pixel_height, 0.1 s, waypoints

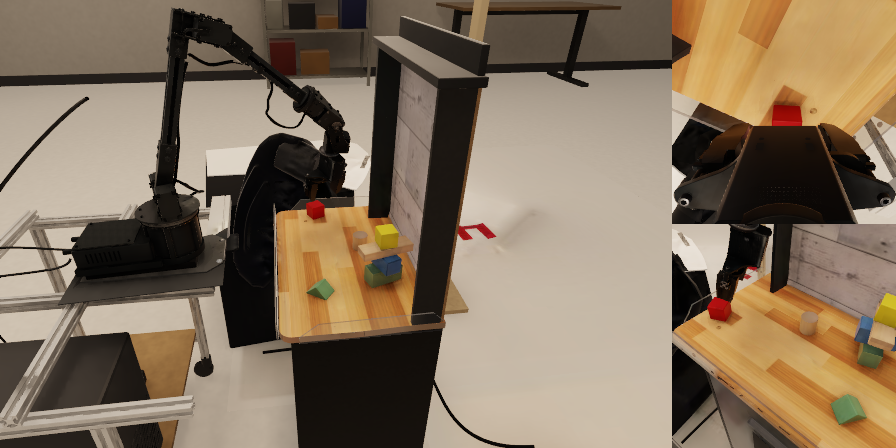R -26 392 813, -14 97 21, -80 1 -60, 51. Camera 466, 0 50 86, 100 0 0

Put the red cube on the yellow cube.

R320192067500497500501
